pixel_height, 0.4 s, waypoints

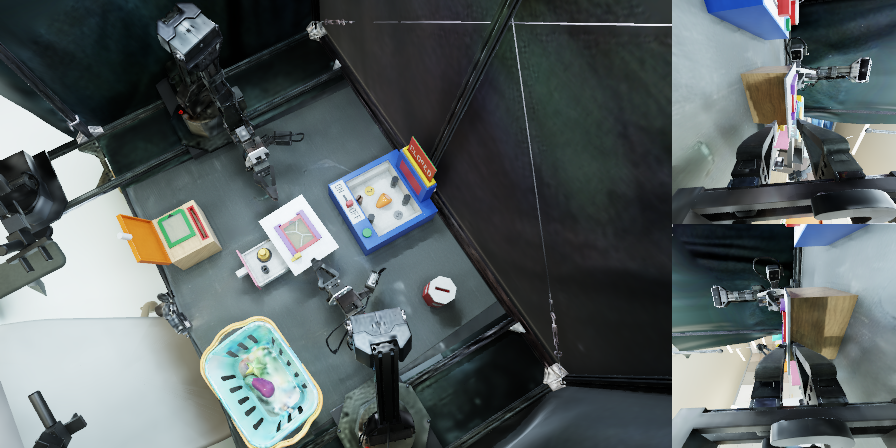R -48 1099 246, -54 0 84, -1 100 0, 4. L -153 1094 418, 52 22 -83, 12 -98 -18, 29. Camera 1193, 0 95 30, 100 0 0

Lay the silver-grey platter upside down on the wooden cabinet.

R317262093500501499496 L275197101499500498501
